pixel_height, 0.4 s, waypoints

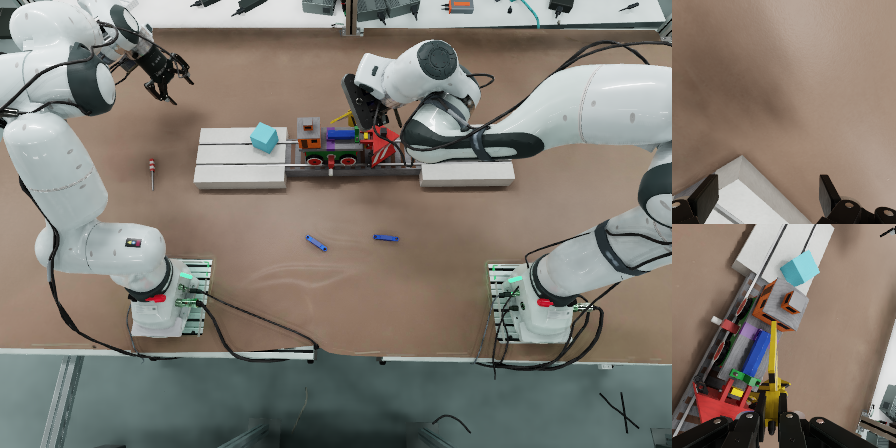R 51 835 639, -31 87 39, -39 -49 78, 12. L -507 1025 845, 34 93 -13, 54 -9 84, 83. Camera 1157, -2 93 36, 100 2 0

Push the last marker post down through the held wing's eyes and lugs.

R362107322500500500488 L147135103527563527499
